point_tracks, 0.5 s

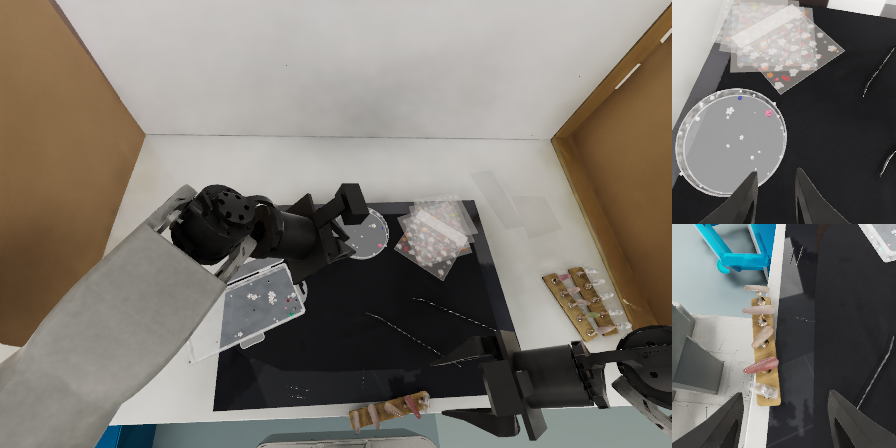R 138 204 397, -76 37 53, -11 -89 45, 52. L 13 33 479, 66 16 73, 27 86 -43, 23. Camera 508, 6 -47 -88
0: (555.2, 376.1, 0.333)
1: (454.8, 420.4, 0.381)
2: (439.3, 356.1, 0.413)
10: (282.2, 235.4, 0.391)
11: (348.9, 258.8, 0.470)
12: (340.9, 233.6, 0.488)

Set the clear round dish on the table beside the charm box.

0: (537.7, 380.6, 0.342)
1: (447.9, 431.5, 0.387)
2: (427.5, 368.1, 0.419)
10: (285.7, 236.1, 0.407)
11: (348.2, 263.0, 0.485)
12: (342.1, 238.1, 0.504)
